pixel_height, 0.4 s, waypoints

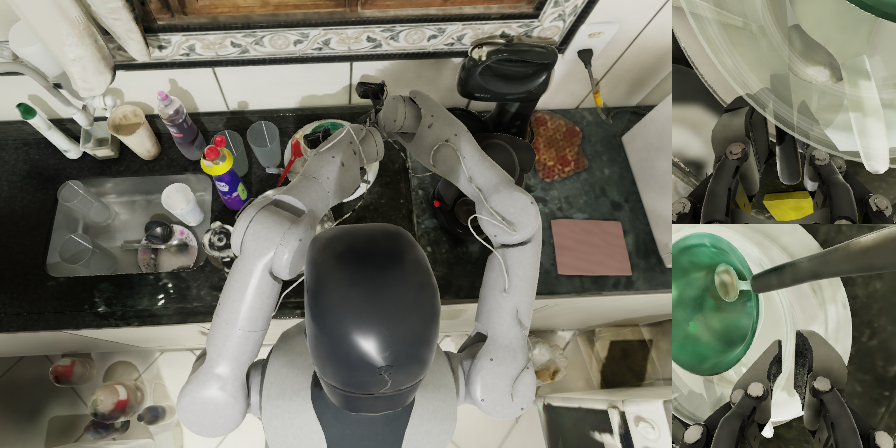R 62 1004 622, -37 88 31, 93 33 18, 9. L -28 1031 497, -26 96 13, 89 19 42, 16. Camera 1105, -1 94 35, 100 1 0

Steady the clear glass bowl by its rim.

R363139100500500500493 L357217115516499470484
